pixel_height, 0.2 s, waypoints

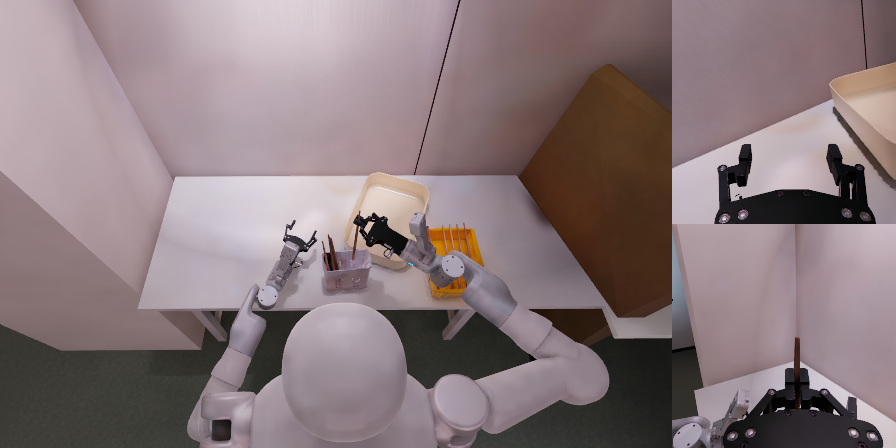R 61 823 540, -85 -18 49, 50 3 87, 4. L -106 1068 666, 39 -8 92, 90 26 -36, 69. Camera 1206, 0 84 54, 100 0 0

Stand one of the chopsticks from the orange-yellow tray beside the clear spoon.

R359227344502501497496
